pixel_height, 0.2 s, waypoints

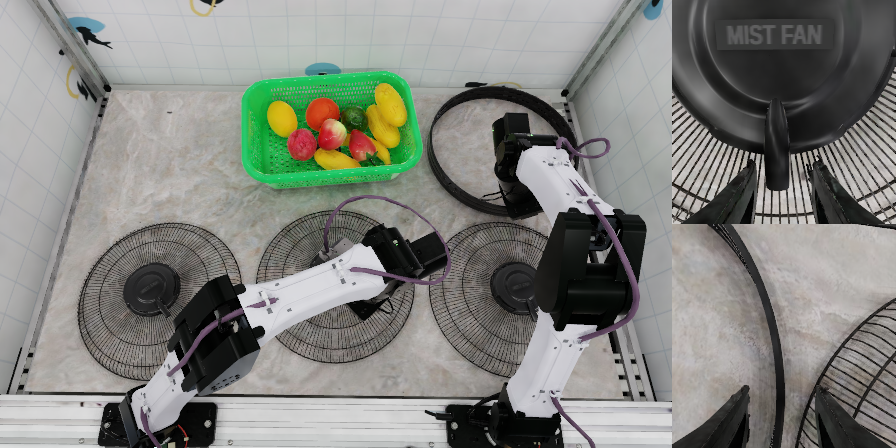R 395 807 414, 48 87 6, 13 0 -99, 35. L 51 793 224, -13 98 13, 71 0 70, 29. Camera 857, 0 91 42, 100 0 0

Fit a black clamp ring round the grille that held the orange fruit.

R525206048499499500501 L363291093499500501501
